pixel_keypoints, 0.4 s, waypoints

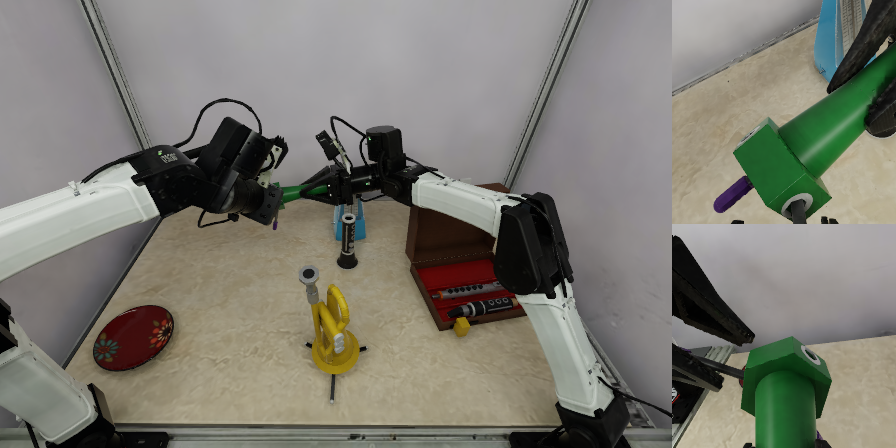R -63 -70 675, -98 20 -9, -17 -43 89, 26. L -132 -49 624, 16 -3 99, 90 41 -14, 29. Camera 659, 0 -77 -64

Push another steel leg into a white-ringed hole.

R528433512474451531473443516 L393463438438477448413459451
